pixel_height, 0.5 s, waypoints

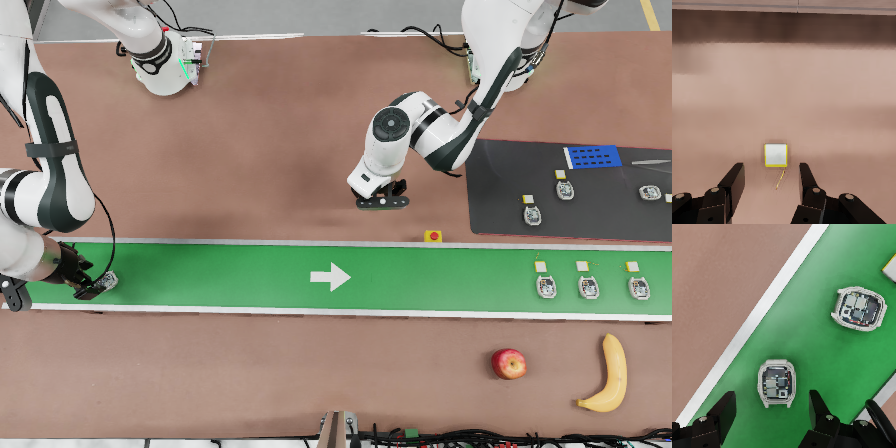R -580 916 193, 0 100 0, -59 0 81, 66. L 92 998 425, 0 100 1, -100 0 -2, 49. Camera 1055, -1 94 33, 100 2 0

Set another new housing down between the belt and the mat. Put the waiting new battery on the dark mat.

R101279112500500500501 L375202029500501500499
